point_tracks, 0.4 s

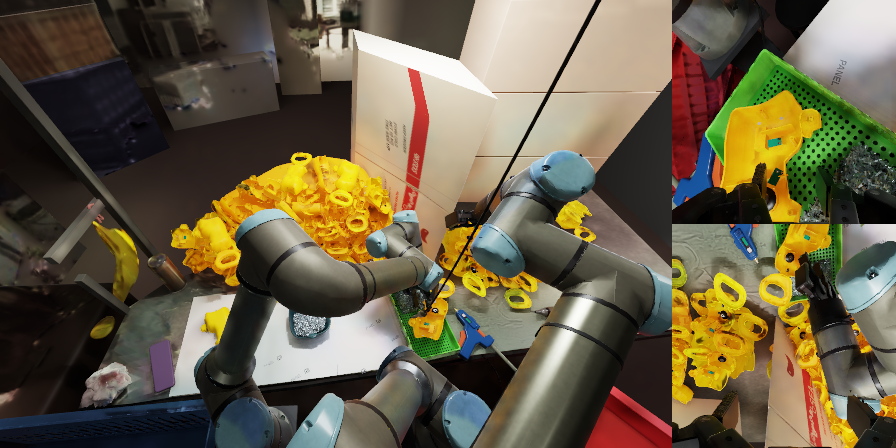R 332 5 698, 2 24 97, -100 4 1, 88. L 289 272 933, 24 95 21, -68 1 73, 43. Camera 943, -2 -69 -73
0: (493.7, 212.6, 0.581)
1: (489.6, 225.2, 0.697)
2: (446.6, 226.8, 0.698)
10: (415.8, 272.3, 0.909)
11: (413.8, 303.1, 0.957)
12: (431.0, 306.8, 0.910)

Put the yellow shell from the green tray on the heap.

10: (416.5, 276.7, 0.913)
11: (414.4, 307.1, 0.961)
12: (431.8, 311.1, 0.914)
